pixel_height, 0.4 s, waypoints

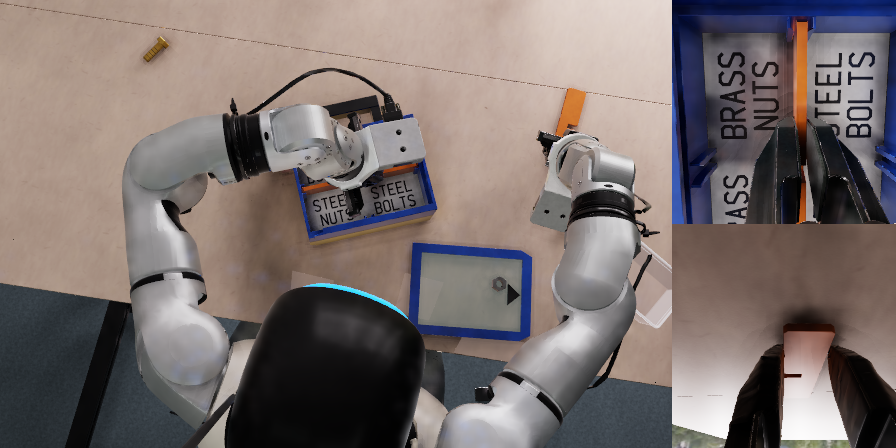R 302 908 269, 13 91 39, -95 1 30, 25. L 50 863 223, 39 92 7, 22 -2 -97, 5. Camera 920, 0 98 18, 100 0 0

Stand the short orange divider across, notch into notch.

R562147036506498502475 L375175057499500499512
